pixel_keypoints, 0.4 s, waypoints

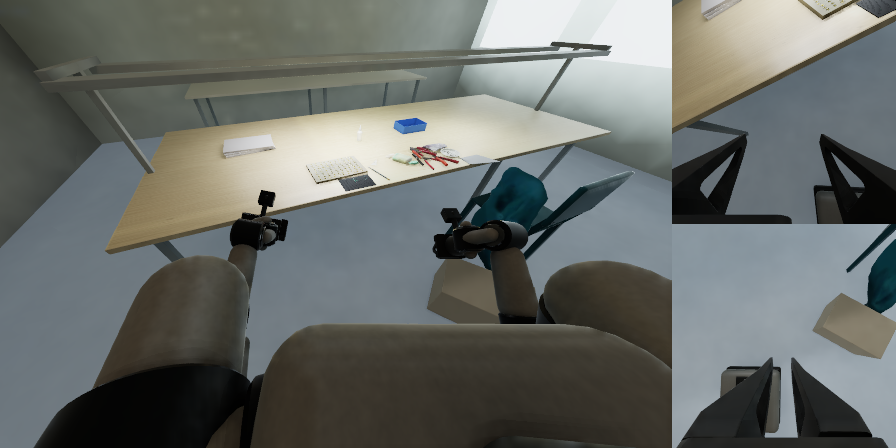R 328 82 638, -1 25 97, 100 1 1, 22. L -230 5 677, -13 -7 99, 97 18 14, 89. Base. Camera 615, 1 -70 -72

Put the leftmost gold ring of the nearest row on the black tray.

R628524479596534483612534483 L422500479447500482416492483 B500500500
